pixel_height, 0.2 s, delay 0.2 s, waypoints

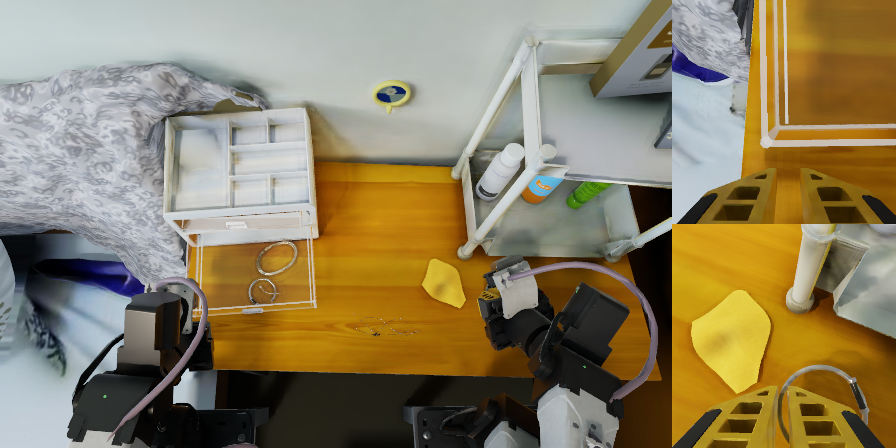R 251 716 144, -22 75 63, 93 -4 38, 4. L -232 732 91, -3 90 43, 100 0 7, 12. Camera 776, 0 94 35, 100 0 0

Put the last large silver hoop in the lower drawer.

R467292070498492497497 L193331045500500500499
